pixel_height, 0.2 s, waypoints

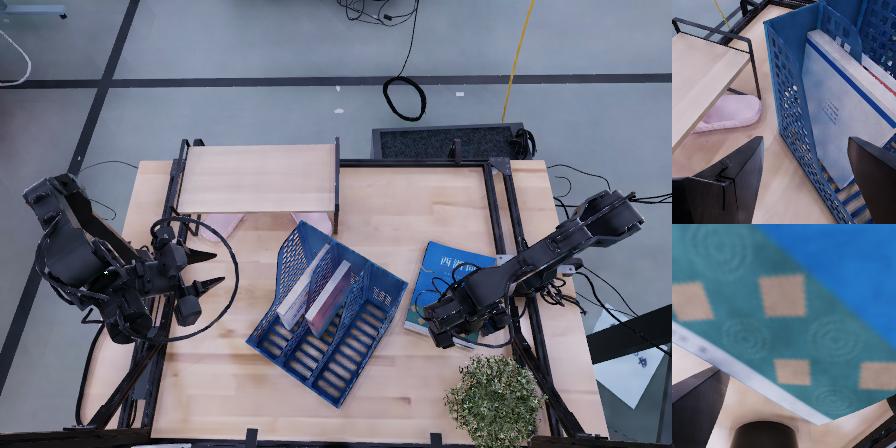R 272 1004 164, 11 94 -31, 95 -1 30, 78. L -248 718 248, 72 59 37, 44 2 -90, 43. Camera 1041, -3 91 42, 100 3 0

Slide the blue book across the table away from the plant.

R468334036499496500499 L215269323500500500501
